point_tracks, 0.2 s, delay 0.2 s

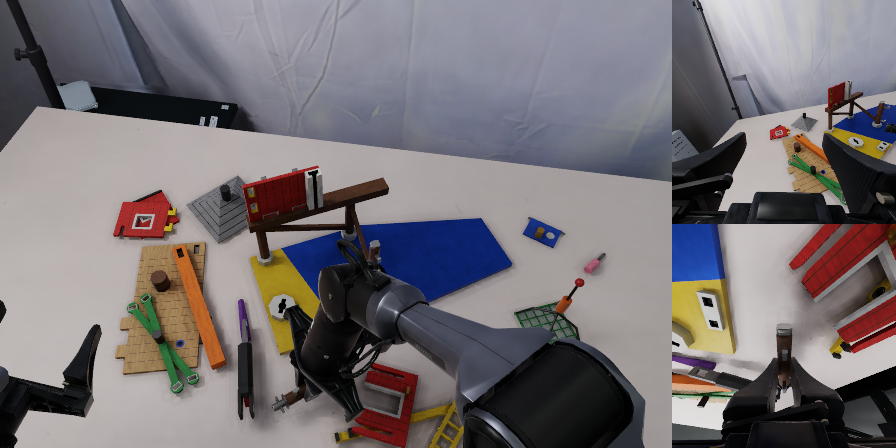R -36 221 705, -26 69 68, 52 69 -51, 15. L -321 113 567, 14 -72 68, 96 26 7, 100. Camera 734, 0 -61 -79
0: (331.8, 338.4, 0.624)
1: (303.7, 375.2, 0.714)
2: (316.2, 396.8, 0.696)
10: (-23.5, 436.2, 0.486)
11: (98.1, 340.5, 0.572)
12: (-11.2, 313.8, 0.563)

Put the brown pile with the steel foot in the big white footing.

0: (343.7, 306.9, 0.591)
1: (315.1, 331.6, 0.694)
2: (323.5, 344.1, 0.688)
